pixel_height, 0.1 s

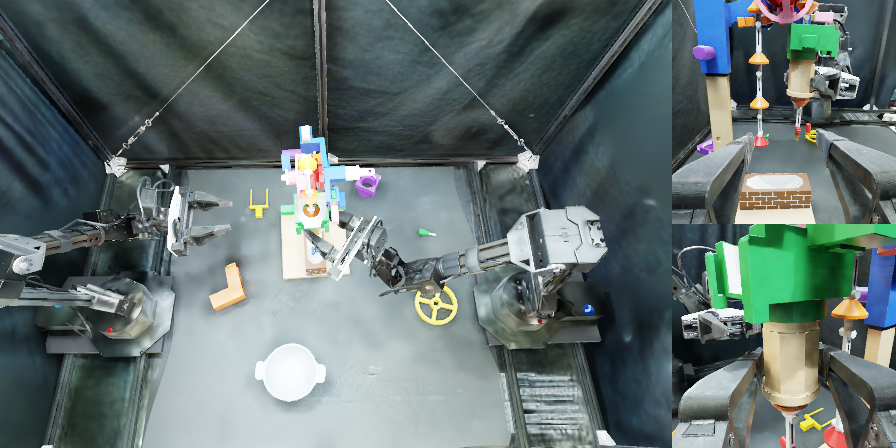R -36 779 372, -84 -25 48, 50 -2 87, 38. L -219 801 394, 98 -19 5, 4 -5 -100, 48. Camera 1043, 1 90 43, 100 -2 0

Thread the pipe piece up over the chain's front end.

R312220272500500500488 L226216243500500500501
